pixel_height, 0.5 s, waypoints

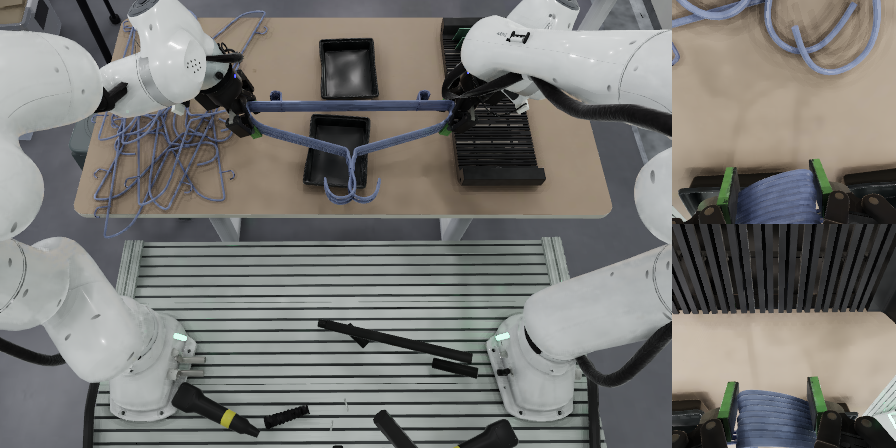R 236 863 649, -37 93 0, 2 0 -100, 54. L -177 862 642, 38 93 1, -2 0 100, 58. Camera 945, 0 91 42, 100 0 0

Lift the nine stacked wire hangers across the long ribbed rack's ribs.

R521089087500501501461 L341090086500501500460
